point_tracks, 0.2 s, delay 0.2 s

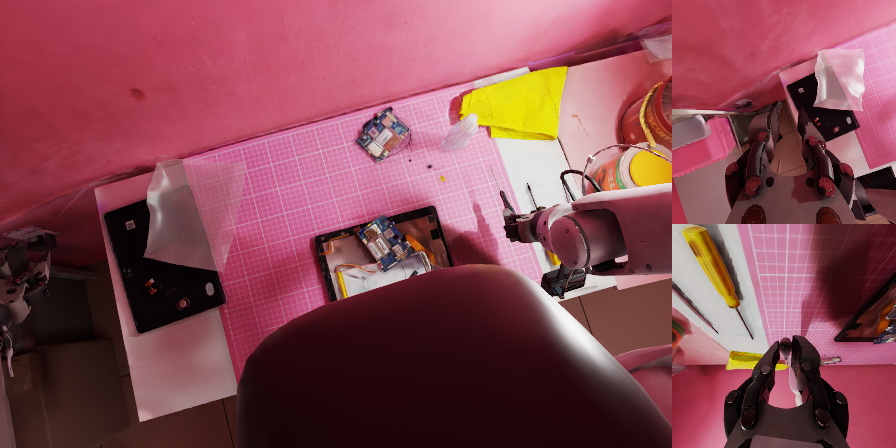R 325 -4 969, -11 -7 99, -95 31 -8, 15. L -448 52 799, 5 -58 81, 100 7 -1, 21. Camera 1015, 0 -16 -99
0: (548.9, 226.9, 0.850)
1: (524.7, 219.0, 0.971)
2: (506.6, 225.0, 0.968)
10: (-11.2, 317.0, 0.701)
11: (48.9, 260.0, 0.799)
12: (21.8, 258.0, 0.799)

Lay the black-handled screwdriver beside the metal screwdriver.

0: (587.9, 229.6, 0.849)
1: (557.1, 221.8, 0.969)
2: (546.7, 224.8, 0.968)
10: (-11.3, 316.8, 0.701)
11: (49.0, 259.9, 0.798)
12: (21.6, 257.8, 0.799)
